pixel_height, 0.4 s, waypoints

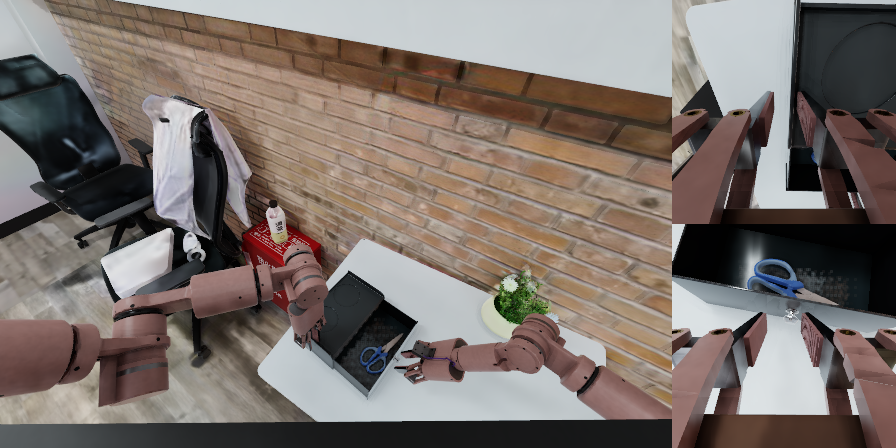R 174 778 297, -42 86 29, 51 -5 86, 34. L -63 750 340, 2 100 -3, 63 1 78, 23. Base. Camera 839, 0 69 72, 100 0 0

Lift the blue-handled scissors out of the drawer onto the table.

R403359080500483492502 L312340099500500500501 B500500499
